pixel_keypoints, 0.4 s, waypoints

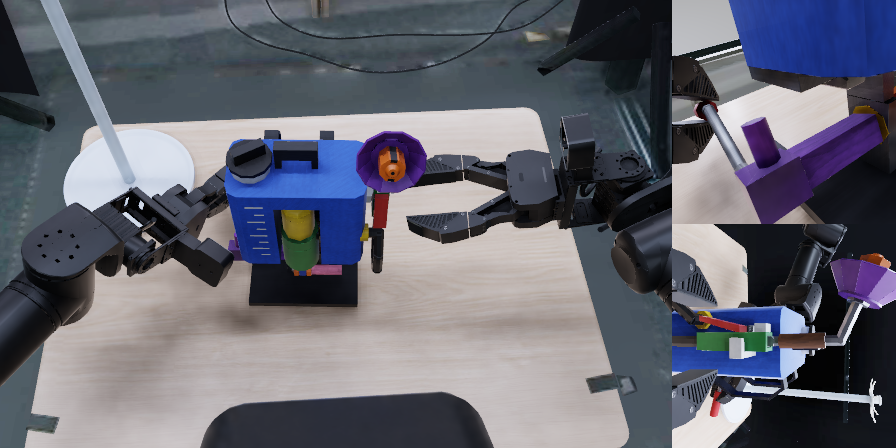R 97 -29 859, -98 10 19, 2 -85 53, 60. L -152 -71 1053, 47 -45 76, -39 67 63, 19. Camera 906, 0 -54 -84

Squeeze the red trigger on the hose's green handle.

R671451500577508499574426501 L353496486399428467402416475
